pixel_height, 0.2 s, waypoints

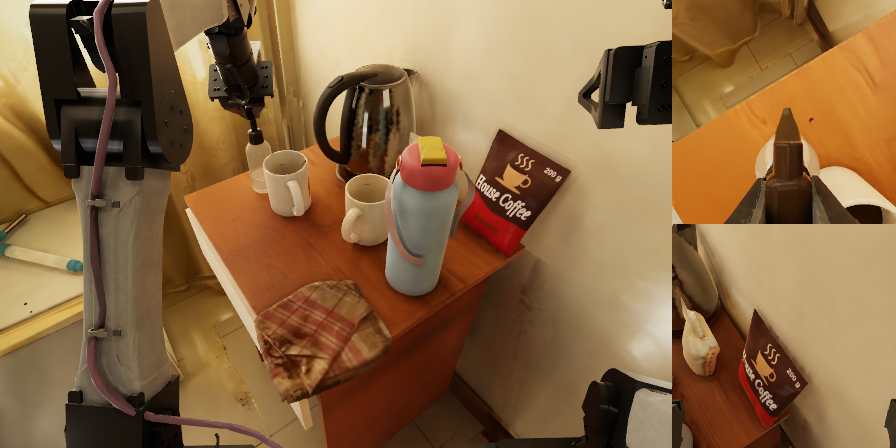R 302 194 384, -1 53 85, 100 -1 1, 90. L -163 341 650, -4 90 44, 100 0 7, 15. Camera 510, -2 69 72, 100 3 0

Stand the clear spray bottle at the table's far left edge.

R635094317 L255109170505500499495
